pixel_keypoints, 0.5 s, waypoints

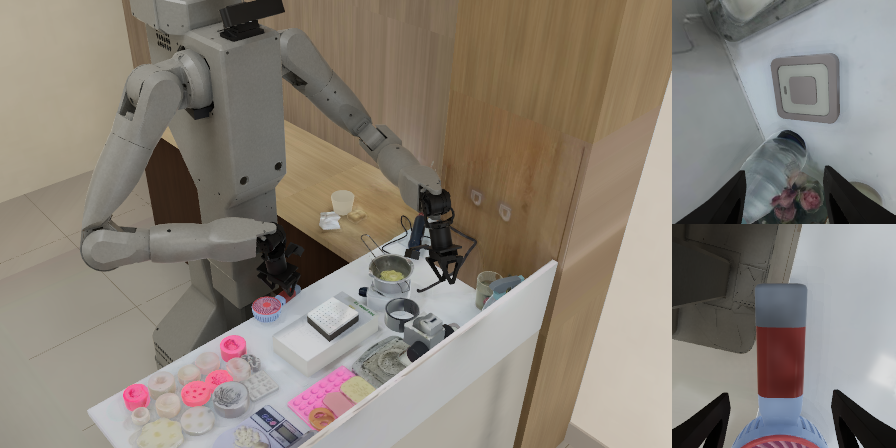R -159 192 2022, 10 74 66, 82 31 -47, 63. L 300 148 1863, 16 98 13, -30 -8 95, 47. Camera 1356, 0 -83 -56

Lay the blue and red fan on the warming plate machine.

R440566510441604505452612515 L604517500604579502617584498
